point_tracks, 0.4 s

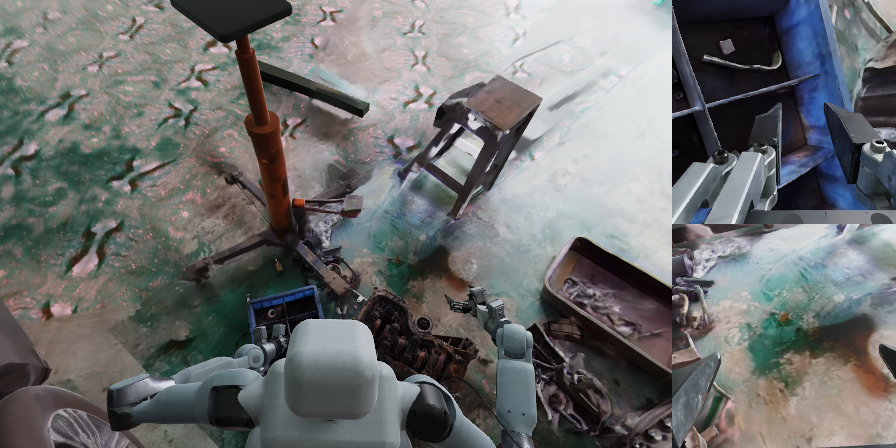R 453 248 1315, -28 -34 90, 94 -31 17, 101. L -151 467 1430, 48 5 88, 86 -25 -45, 28. Camera 1631, 1 -54 -84
0: (477.0, 307.9, 1.207)
1: (442.4, 295.6, 1.305)
2: (470.7, 284.7, 1.325)
10: (281.0, 345.8, 1.324)
11: (303.8, 337.6, 1.419)
12: (294.2, 338.8, 1.441)

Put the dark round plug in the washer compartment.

10: (311.0, 328.4, 1.375)
11: (330.9, 326.1, 1.470)
12: (318.4, 322.3, 1.496)
